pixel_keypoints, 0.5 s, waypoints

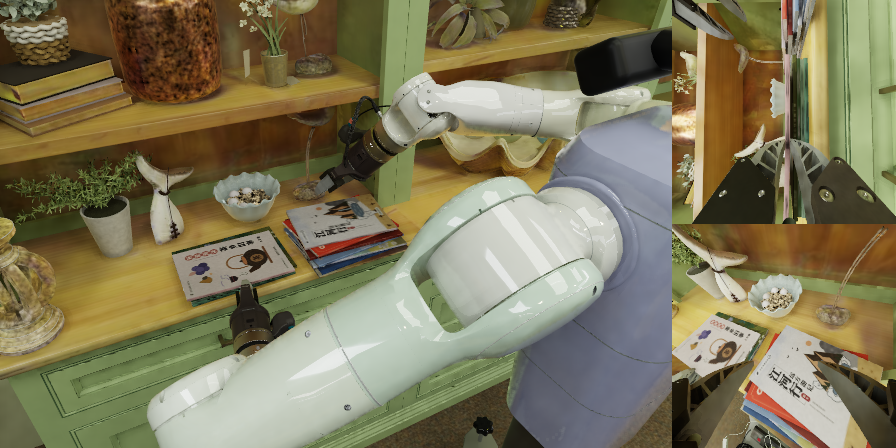R -9 -81 1078, -60 44 67, 60 -31 74, 78. L -179 124 978, -24 -55 80, -1 83 56, 4. Camera 677, 0 -83 -56

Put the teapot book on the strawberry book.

R531401500482453500509436500 L421670489415615495413594487
